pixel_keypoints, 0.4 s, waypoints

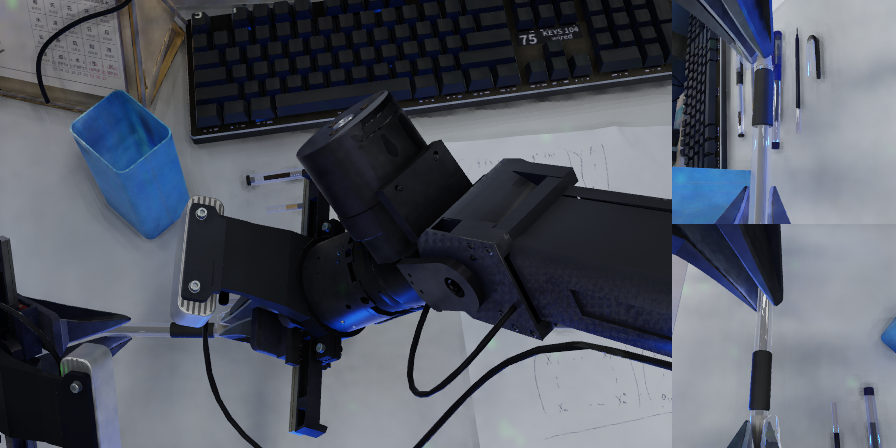R -66 69 683, -69 31 66, 4 -89 45, 7. L -154 74 693, 70 -23 67, 2 95 31, 10. Camera 715, -6 -52 -85

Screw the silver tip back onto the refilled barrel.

R530529522400668496404632499 L126763501282677495278639497
